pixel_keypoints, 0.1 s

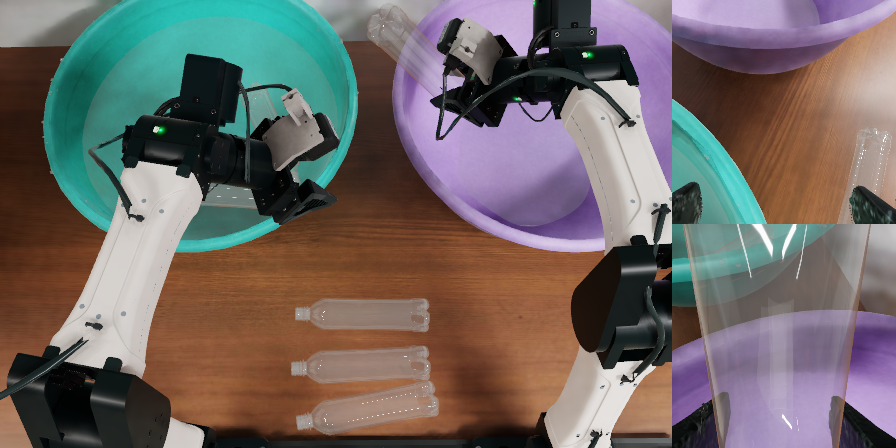R 156 -195 797, -63 -12 77, 40 -90 18, 49. L -23 -61 727, 72 8 69, 33 84 -44, 70. Camera 900, -2 -37 -93

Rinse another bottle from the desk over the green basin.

R704283496633304515638277500 L429437492502512514482419507
